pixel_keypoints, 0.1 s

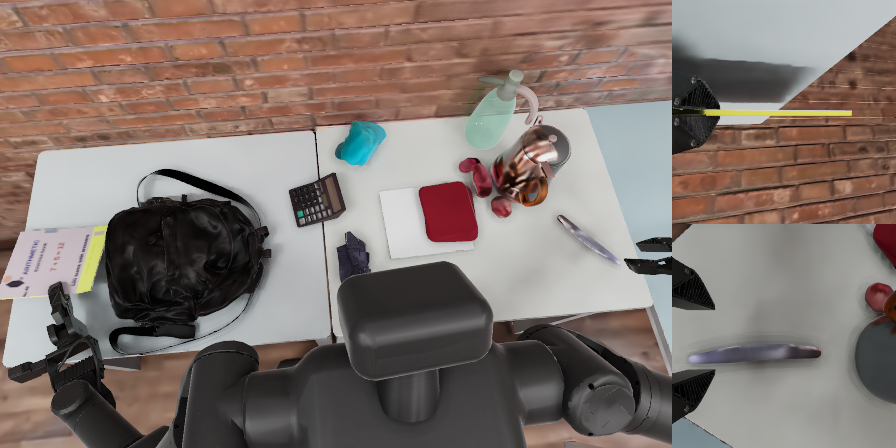R 723 71 1032, -34 4 94, 71 -64 28, 54. L -686 158 1057, -51 -72 47, -1 -54 -84, 5. Camera 1102, 0 -35 -94

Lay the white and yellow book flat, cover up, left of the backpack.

R853546502791560502809527502 L234656504223594508226598502
